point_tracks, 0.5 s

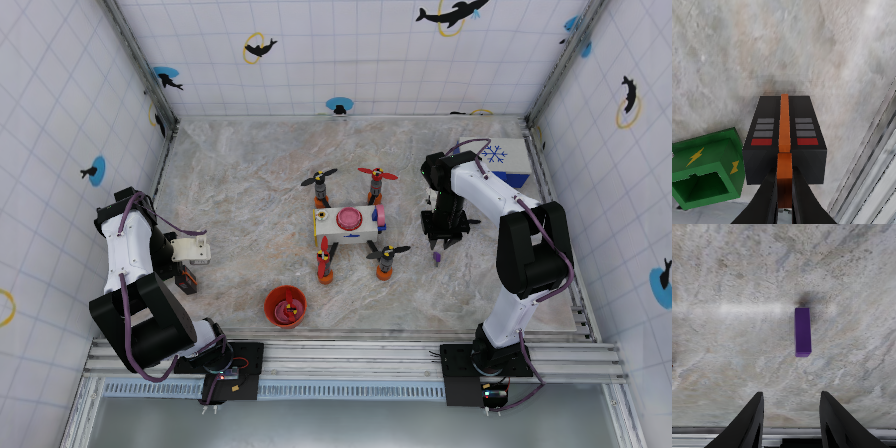R 250 51 958, 3 67 74, 100 -2 -2, 29. L -370 110 909, 2 51 86, 25 83 -50, 7. Camera 950, -2 -49 -87
0: (447.5, 210.7, 0.869)
1: (428.3, 245.0, 0.958)
2: (448.5, 244.6, 0.957)
10: (155.1, 247.7, 0.806)
11: (177.0, 276.6, 0.903)
12: (176.4, 266.3, 0.916)

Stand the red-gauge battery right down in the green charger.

0: (447.5, 210.8, 0.869)
1: (428.1, 245.1, 0.958)
2: (448.8, 244.7, 0.957)
10: (122.0, 224.3, 0.765)
11: (148.3, 249.7, 0.871)
12: (146.2, 242.0, 0.878)
